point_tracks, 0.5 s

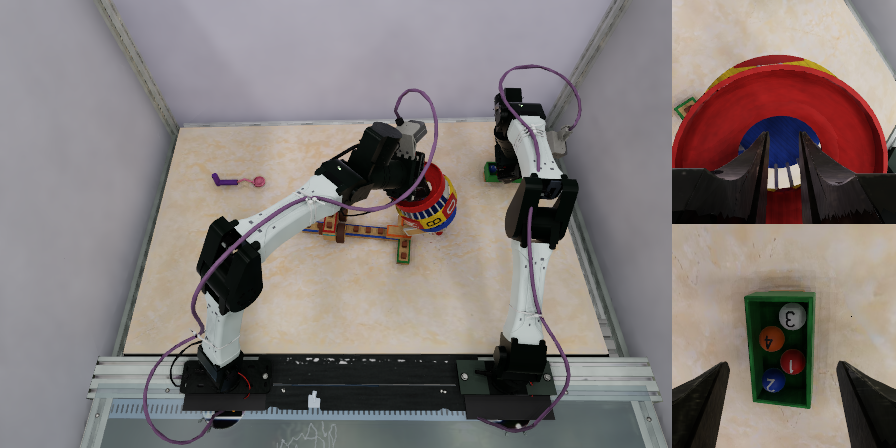R 464 -156 1101, 54 29 79, -6 95 -30, 83. L 189 -76 890, 79 -10 60, 60 31 -74, 22. Camera 959, -4 -50 -87
0: (497.8, 146.6, 1.007)
1: (506.8, 149.0, 1.117)
2: (509.3, 183.6, 1.086)
10: (382.8, 192.0, 0.818)
11: (430.0, 191.7, 0.875)
12: (415.6, 187.0, 0.906)

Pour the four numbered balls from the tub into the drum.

0: (497.8, 146.6, 1.007)
1: (506.8, 149.1, 1.117)
2: (509.3, 183.5, 1.086)
10: (399.3, 196.7, 0.814)
11: (443.5, 195.4, 0.876)
12: (428.6, 187.6, 0.903)
